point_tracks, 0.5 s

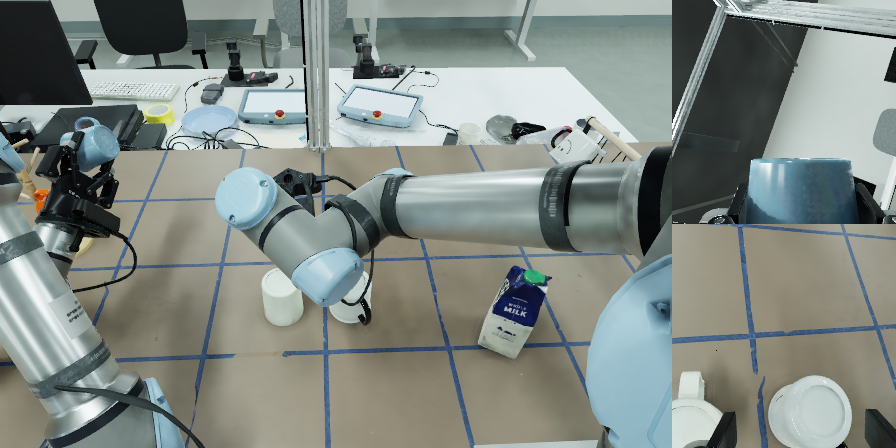R -26 52 802, 27 27 92, 96 -11 -25, 87. L -446 -145 797, 17 -92 35, 31 39 87, 70. Camera 773, 1 -72 -69
0: (299.4, 236.2, 0.691)
1: (294.9, 254.3, 0.815)
2: (349.9, 249.1, 0.788)
10: (70.2, 204.3, 0.755)
11: (113.7, 158.4, 0.836)
12: (75.0, 131.8, 0.758)

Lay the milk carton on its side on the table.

0: (398.5, 185.5, 0.757)
1: (390.6, 246.5, 0.828)
2: (446.1, 231.5, 0.799)
10: (167.1, 242.1, 0.703)
11: (182.6, 196.3, 0.795)
12: (182.2, 178.5, 0.757)
